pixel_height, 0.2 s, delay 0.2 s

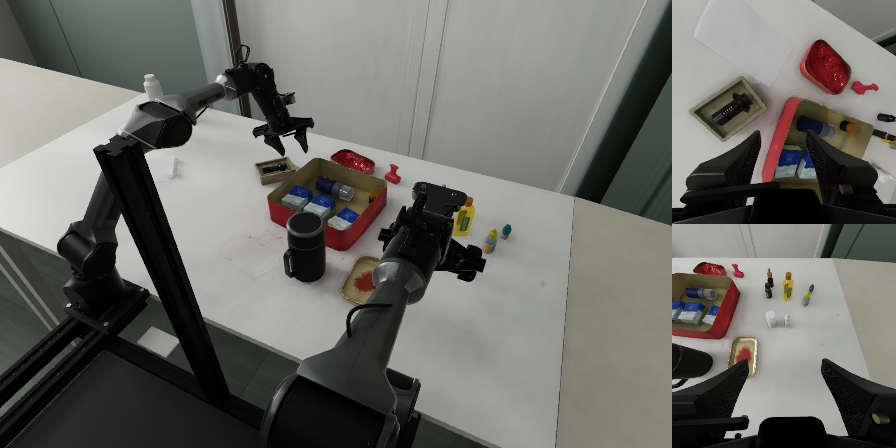R 166 508 489, 28 76 58, 90 0 -43, 96. L -112 586 952, 31 94 12, 94 -28 -20, 60. Camera 703, 0 67 74, 100 0 0

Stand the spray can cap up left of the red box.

R433254195500500500500 L311150128482434488499
